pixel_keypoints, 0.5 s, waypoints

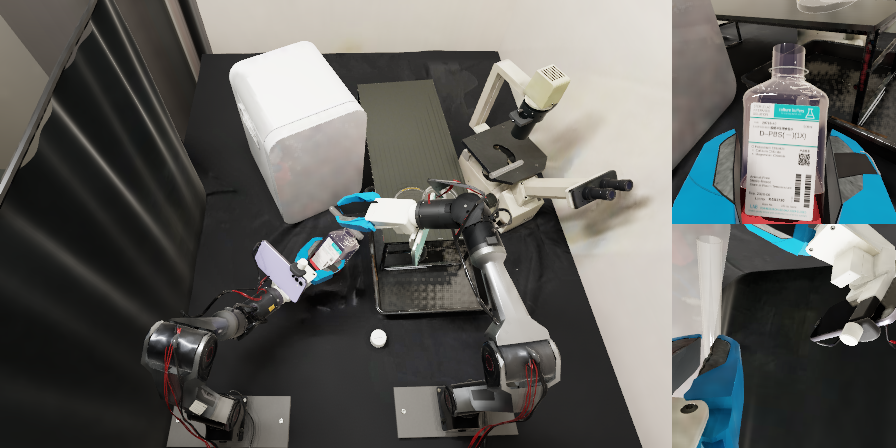R 11 -25 892, -79 2 61, -35 81 -48, 11. L -13 75 1053, 66 -45 60, 70 66 -28, 76. Camera 1052, -1 -51 -86

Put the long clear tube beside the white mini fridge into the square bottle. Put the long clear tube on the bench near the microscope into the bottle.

R551481511507479510504491514 L464582506502553512486536504
